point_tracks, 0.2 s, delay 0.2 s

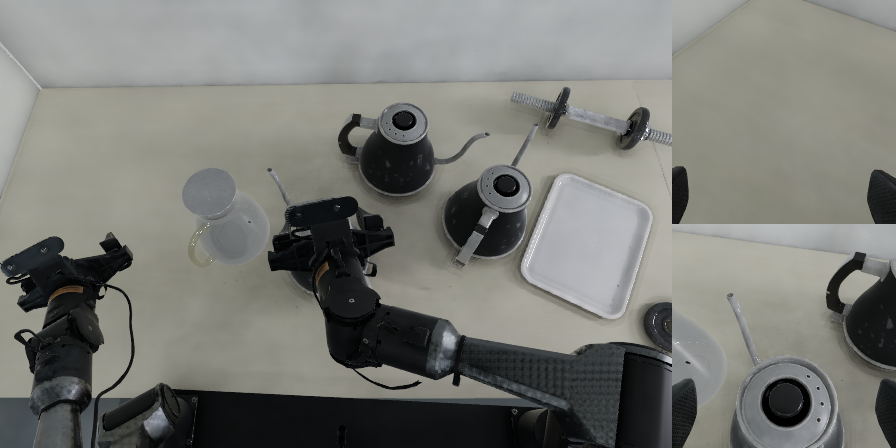R -17 -1 664, -15 -46 87, 98 -20 7, 98. L -413 51 744, -37 -43 82, 88 -45 16, 98. Camera 869, -3 -40 -92
0: (337.6, 269.0, 0.559)
1: (284.1, 231.5, 0.660)
2: (364.4, 215.3, 0.668)
10: (73.9, 296.5, 0.645)
11: (116.0, 238.6, 0.753)
12: (45.3, 272.5, 0.734)

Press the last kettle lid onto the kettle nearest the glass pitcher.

done
